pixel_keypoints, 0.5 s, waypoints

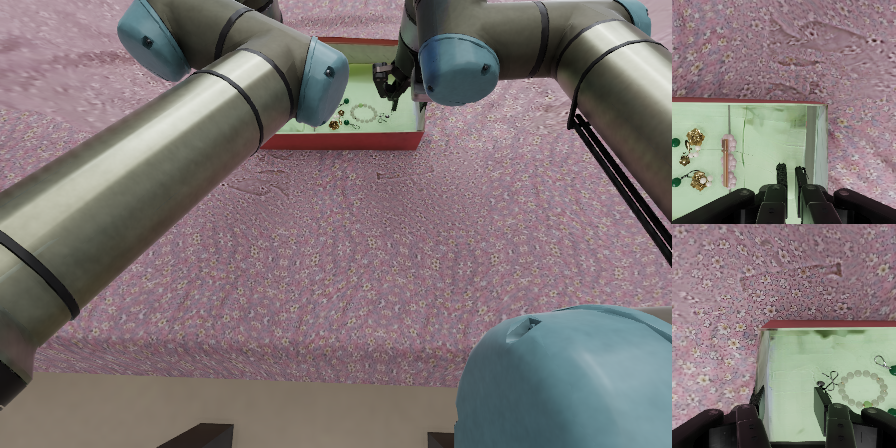R 126 -210 722, 1 28 96, -100 0 1, 44. L -106 -217 703, 1 28 96, -100 1 1, 8. Camera 683, -1 -28 -96

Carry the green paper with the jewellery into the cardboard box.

R592230451601305459553305459 L422222470424300475449299475
